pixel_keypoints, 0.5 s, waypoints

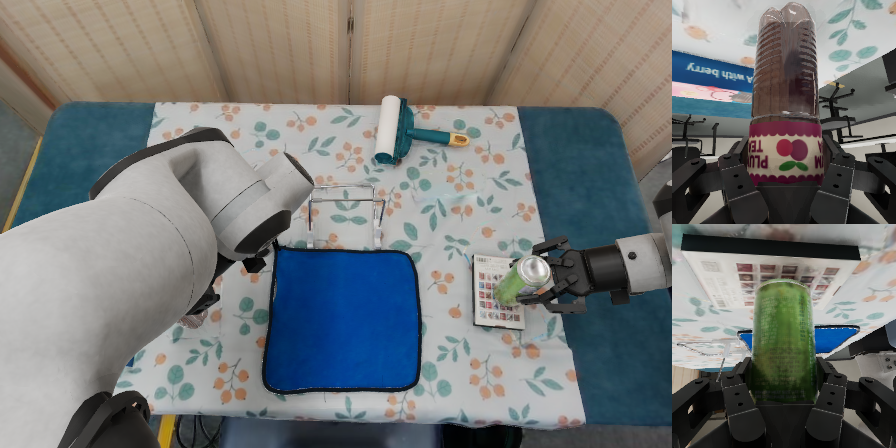R 337 105 763, -86 23 46, 1 90 -44, 54. L -291 124 724, -72 63 28, 51 76 -39, 59. Camera 853, -1 -39 -92

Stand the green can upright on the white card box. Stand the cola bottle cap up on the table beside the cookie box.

R760560487681563472685591496 L369538487325615494317587470
